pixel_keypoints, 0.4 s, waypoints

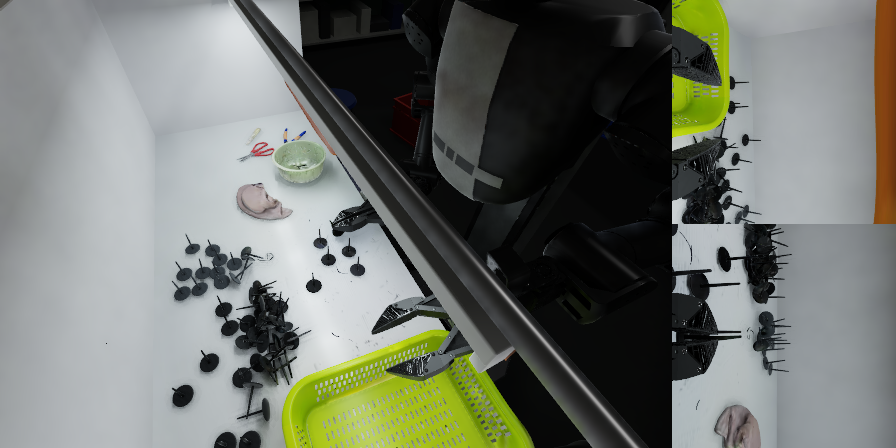R 0 4 879, -92 35 -15, -36 -68 63, 4. L 72 192 493, -92 38 1, -28 -70 66, 56. Camera 700, 0 -68 -74

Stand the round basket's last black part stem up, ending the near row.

R539482501501507504499501498 L619643500539655497556722503
